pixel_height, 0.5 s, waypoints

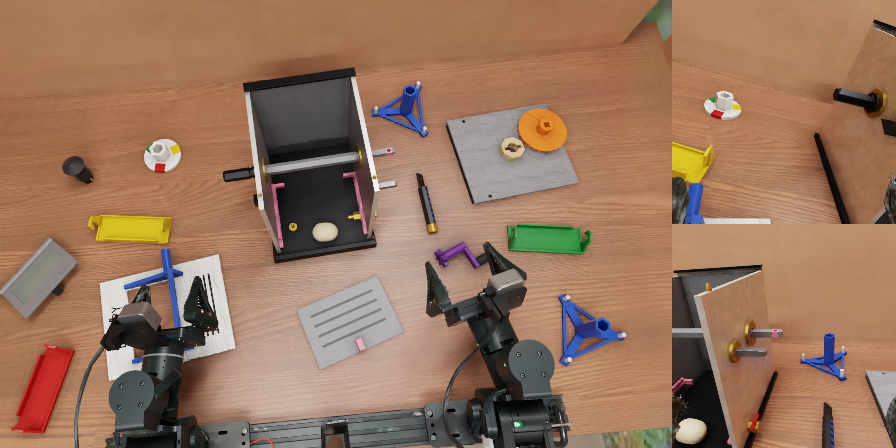R 184 732 203, -33 0 95, 94 8 33, 92. L -267 764 165, -4 11 99, 95 -30 7, 92. Camera 947, -1 94 34, 100 1 0

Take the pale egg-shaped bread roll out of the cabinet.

L196284171490501504486
